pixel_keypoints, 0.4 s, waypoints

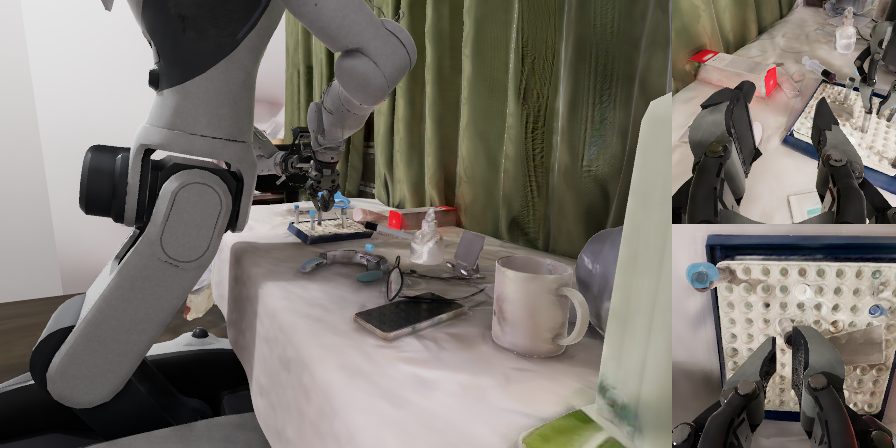R -43 -43 1124, -14 84 53, 92 -9 38, 10. L -44 -175 1276, 75 13 -65, -66 14 -74, 37. Camera 259, 0 -98 -21

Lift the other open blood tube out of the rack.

R491403500482466502488464499 L458412500478415497493414503
